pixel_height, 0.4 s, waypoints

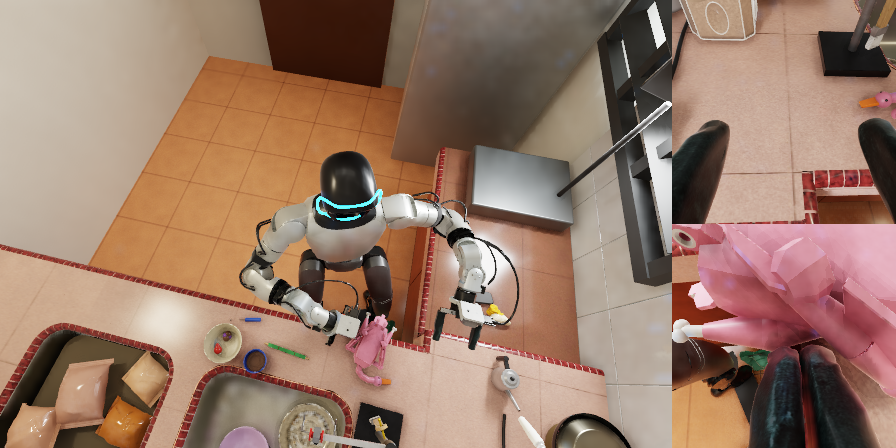R 55 1006 124, 70 68 -24, -33 1 -94, 0. L 299 880 92, -23 45 -86, -97 -2 25, 72. Camera 1127, 0 90 43, 100 0 0

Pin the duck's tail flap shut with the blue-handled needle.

R342331148496519494513 L455340247500500500501
